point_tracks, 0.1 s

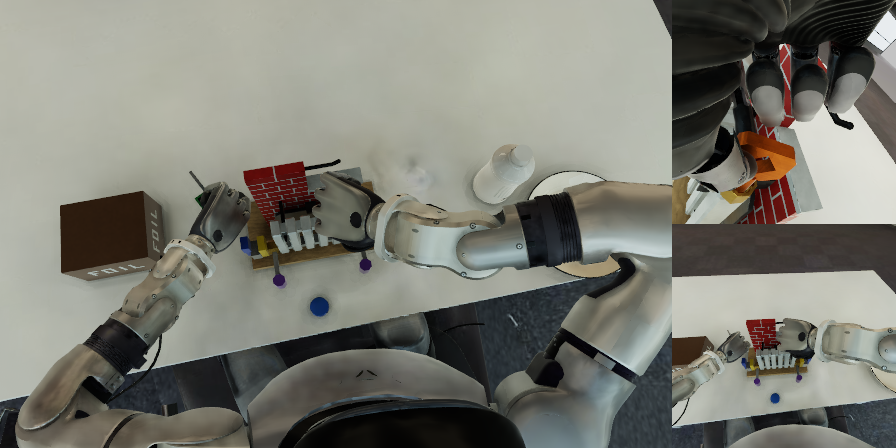R 19 -12 569, 16 -9 98, 97 20 -14, 8, tips -2 -80 133, -5 -102 133, 3 -76 82, 19 -75 79, 34 -83 75. L -186 -26 693, -47 -35 81, 77 -61 19, 55, tips -14 64 135, -15 132 132, 1 81 78, 15 83 79, 31 83 74. Camera 718, 0 -28 -96
0: (335.2, 223.0, 0.451)
1: (340.1, 213.1, 0.571)
2: (361.0, 217.2, 0.567)
3: (-0.002, -0.080, 0.133)
4: (-0.005, -0.102, 0.133)
5: (0.003, -0.076, 0.082)
6: (0.019, -0.075, 0.079)
7: (0.034, -0.083, 0.075)
10: (240.4, 235.6, 0.596)
11: (237.5, 193.3, 0.700)
12: (198.4, 221.6, 0.686)
13: (-0.014, 0.064, 0.135)
14: (-0.015, 0.132, 0.132)
15: (0.001, 0.081, 0.078)
16: (0.015, 0.083, 0.079)
17: (0.031, 0.083, 0.074)

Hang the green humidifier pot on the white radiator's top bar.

0: (335.7, 220.2, 0.451)
1: (344.8, 212.7, 0.571)
2: (359.7, 216.5, 0.568)
3: (-0.003, -0.079, 0.133)
10: (240.3, 235.6, 0.596)
11: (238.5, 192.4, 0.701)
12: (197.3, 222.4, 0.686)
13: (-0.014, 0.065, 0.135)
